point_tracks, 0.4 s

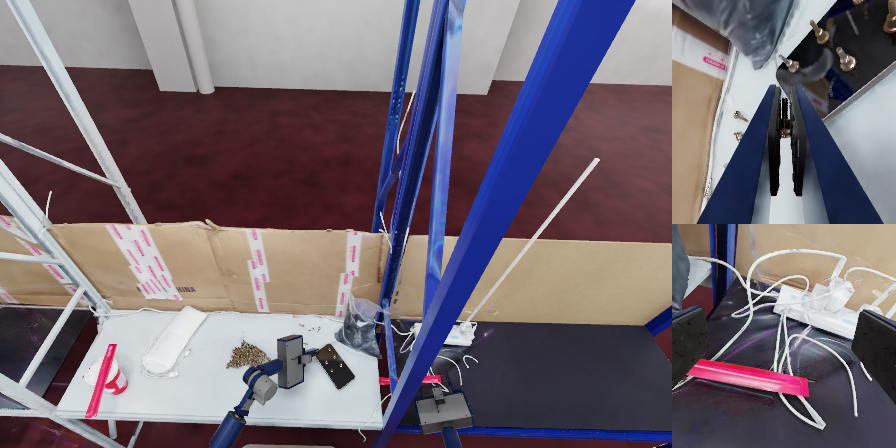R 321 510 1128, 1 -40 92, 96 -24 -12, 86. L -80 470 1246, 56 8 83, 4 99 -12, 4. Camera 1281, 2 -70 -71
0: (442.2, 409.5, 1.018)
1: (416.5, 380.0, 1.134)
2: (448.2, 374.0, 1.122)
10: (292.6, 359.9, 1.147)
11: (314.4, 355.0, 1.245)
12: (314.1, 348.1, 1.248)

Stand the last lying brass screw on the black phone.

0: (442.1, 409.4, 1.018)
1: (416.5, 379.9, 1.134)
2: (448.2, 374.0, 1.122)
10: (293.6, 363.0, 1.154)
11: (317.3, 352.8, 1.248)
12: (315.6, 347.4, 1.251)
